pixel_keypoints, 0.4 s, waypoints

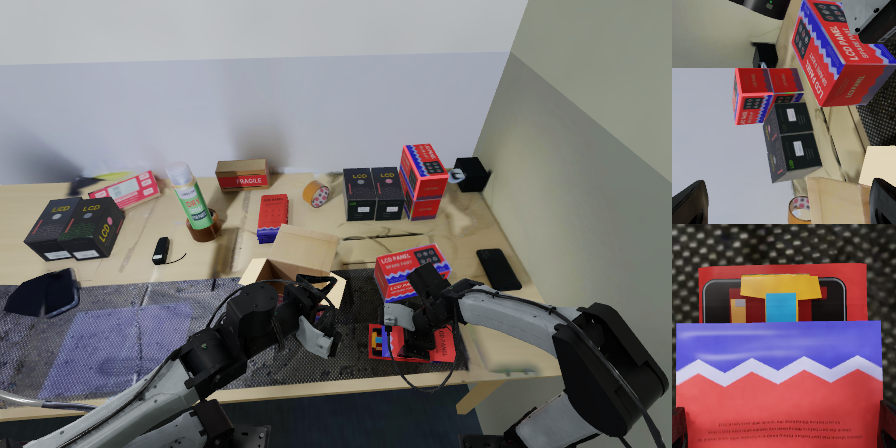R 163 285 791, -40 61 69, 8 -73 68, 85. L -17 145 635, 71 -25 66, -17 85 50, 74. Camera 810, -1 -68 -73

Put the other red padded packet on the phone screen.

R590638497563695502560640492 L442648500488634502495578498
